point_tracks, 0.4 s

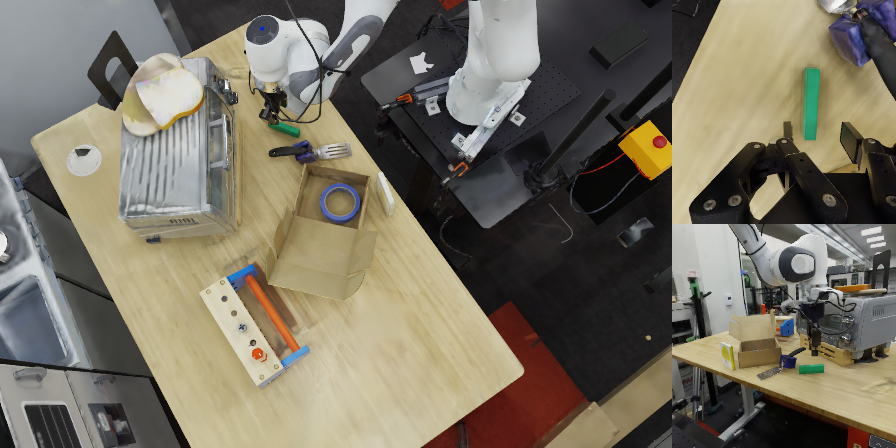R -147 -288 1486, 1 31 95, -40 87 -28, 46. Camera 1414, 0 -31 -95
0: (274.2, 88.0, 1.372)
1: (284.8, 102.6, 1.495)
2: (273.9, 123.3, 1.477)

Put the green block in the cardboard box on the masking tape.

0: (279.9, 100.7, 1.420)
1: (289.1, 113.8, 1.544)
2: (279.0, 134.1, 1.525)
